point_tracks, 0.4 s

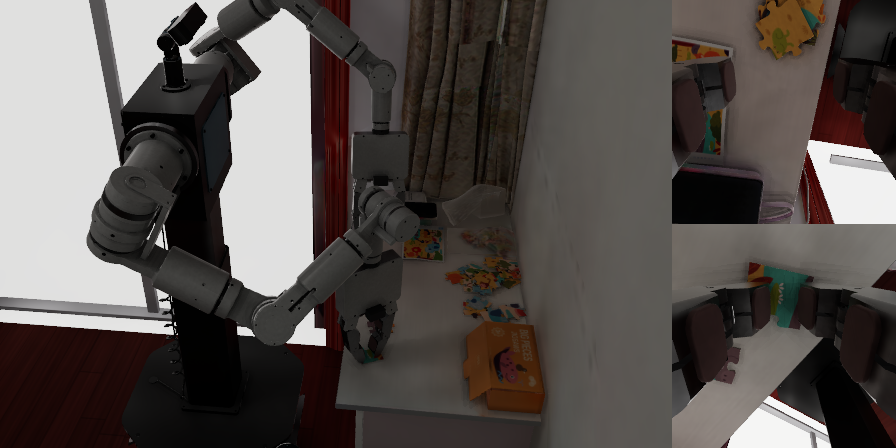R 74 314 1798, -1 81 58, -89 26 -38, 36. L 120 15 2105, 0 93 36, -100 1 -3, 101. Camera 1284, 0 -83 -56
0: (368.2, 316.1, 1.728)
1: (376.5, 348.9, 1.809)
2: (356.5, 356.4, 1.787)
10: (378.7, 189.4, 2.062)
11: (356.7, 229.5, 2.104)
12: (399.0, 229.0, 2.107)

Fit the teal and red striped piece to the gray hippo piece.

0: (365.9, 316.5, 1.729)
1: (369.3, 346.1, 1.818)
2: (358.9, 360.2, 1.778)
10: (378.7, 189.4, 2.062)
11: (356.8, 229.6, 2.104)
12: (399.0, 229.0, 2.107)
